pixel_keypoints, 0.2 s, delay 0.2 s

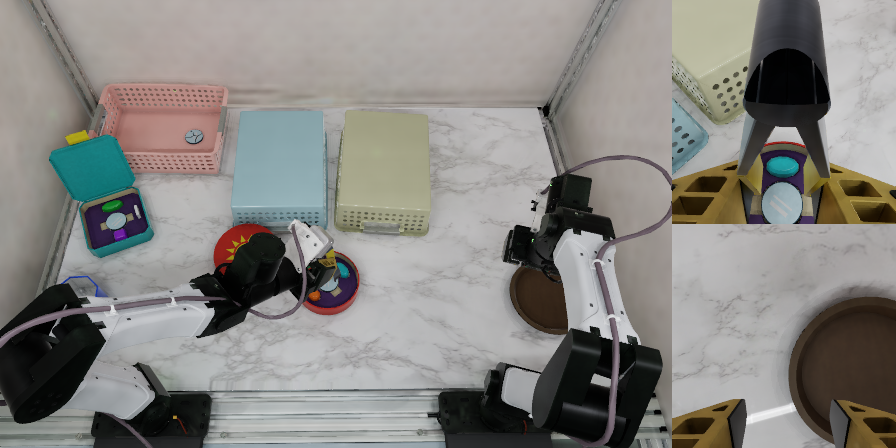R 358 62 948, 7 21 98, 97 23 -12, 46. L -20 58 929, 67 -26 69, 65 66 -38, 30. Camera 969, 1 -51 -86

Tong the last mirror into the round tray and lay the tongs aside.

R711533500674544500706555500 L427574455486563469465536474
